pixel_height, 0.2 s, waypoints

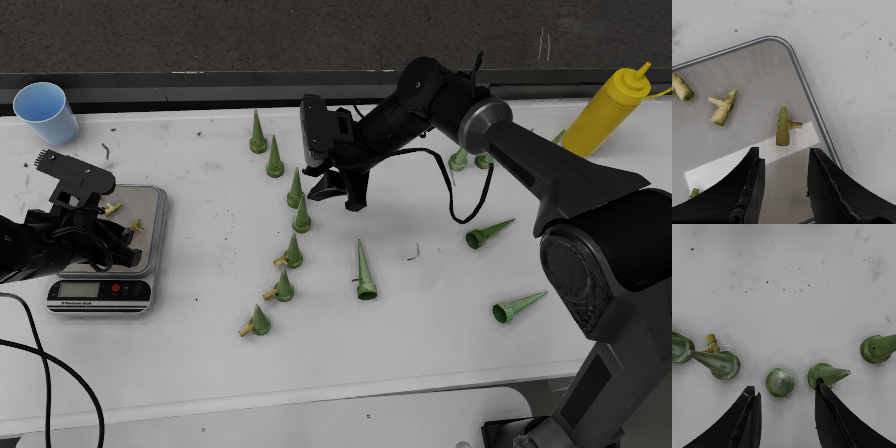R 24 594 360, -55 83 -5, -13 -2 99, 31. L -245 634 290, 19 85 49, 93 0 -36, 25. Camera 718, 8 89 44, 100 -9 0

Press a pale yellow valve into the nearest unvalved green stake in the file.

R316185123498499500501 L115233083500500500499
